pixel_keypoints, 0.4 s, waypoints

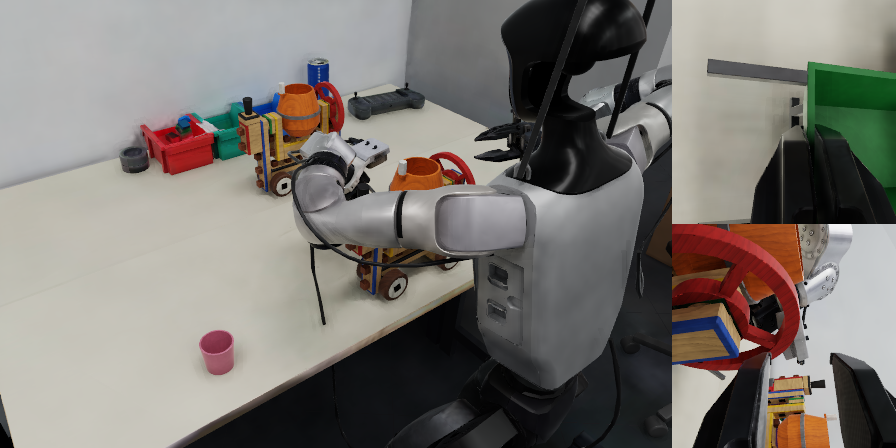R 238 -125 916, -96 22 -20, -11 -90 -43, 26. L 60 -31 1007, 50 46 73, 58 44 -68, 3. Camera 625, 0 -82 -57

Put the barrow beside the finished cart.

R709366500645408501645364499 L499416498536470502529464498
